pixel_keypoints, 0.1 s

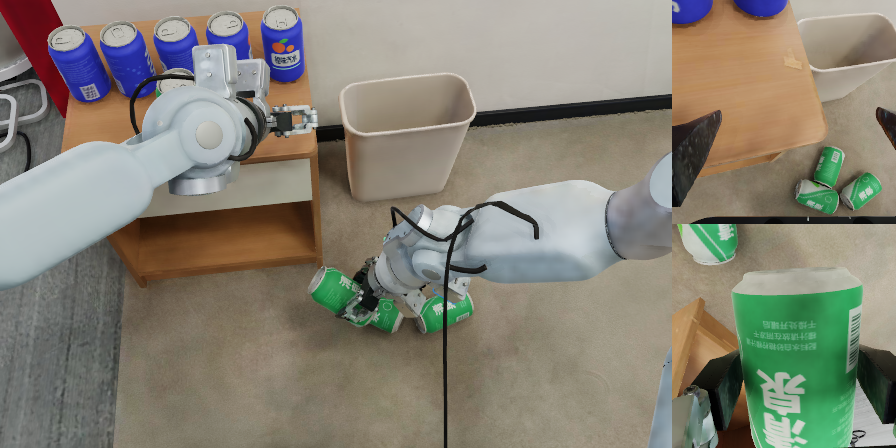R 17 132 1047, -44 36 82, -36 77 -53, 65. L -80 -154 876, 21 -22 95, 97 -2 -22, 95. Camera 1193, 0 -51 -86

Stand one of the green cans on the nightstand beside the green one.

R544561484504574469495604487 L407378503483375494407380507
